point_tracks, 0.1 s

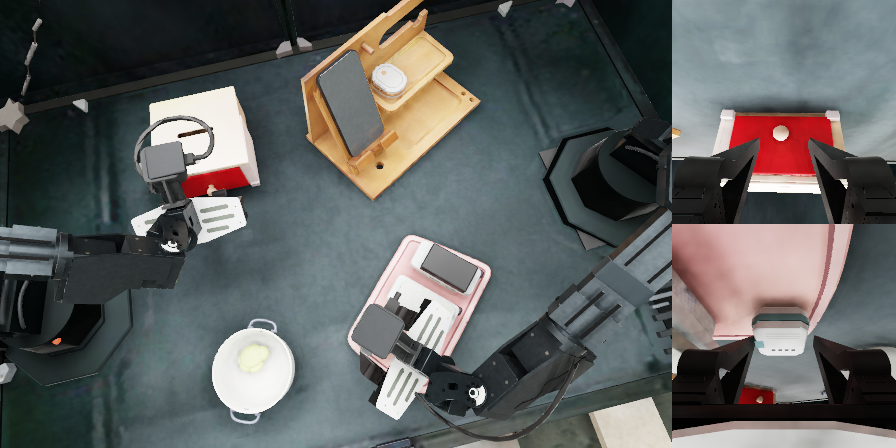R 57 168 605, -50 -5 87, -53 81 -25, 52. L -208 -36 656, -7 -40 91, -98 20 1, 44. Camera 665, -5 -32 -95
0: (432.0, 367.3, 0.501)
1: (387.0, 317.0, 0.614)
2: (362.3, 360.4, 0.596)
10: (185.8, 232.7, 0.546)
11: (185.6, 205.4, 0.656)
12: (225.0, 197.2, 0.656)

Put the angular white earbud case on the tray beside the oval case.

0: (431.9, 366.4, 0.504)
1: (387.8, 315.9, 0.617)
2: (363.1, 359.3, 0.600)
10: (185.7, 232.6, 0.546)
11: (185.3, 205.3, 0.656)
12: (225.4, 197.0, 0.655)
